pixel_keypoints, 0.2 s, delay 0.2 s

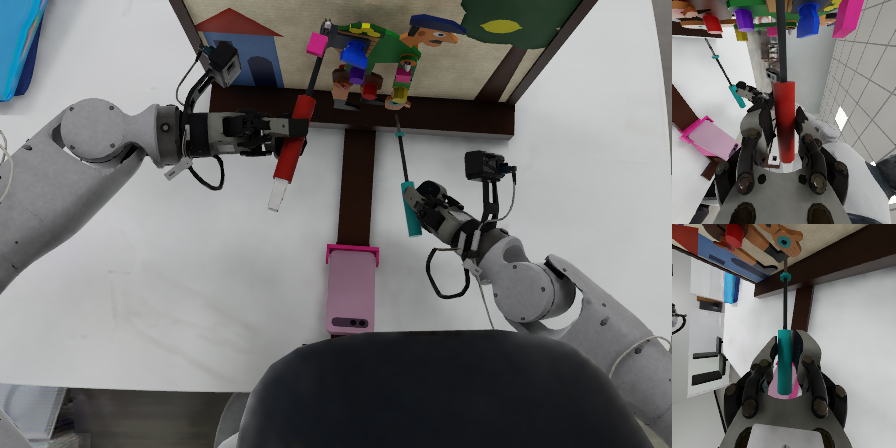R 121 -48 953, -58 -56 58, 70 2 72, 20. L -48 -121 794, 99 -6 9, 8 -14 -99, 26. Camera 1072, 0 -17 -99

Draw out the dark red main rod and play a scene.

R632515502574447509582448493 L370367500464359517463365484
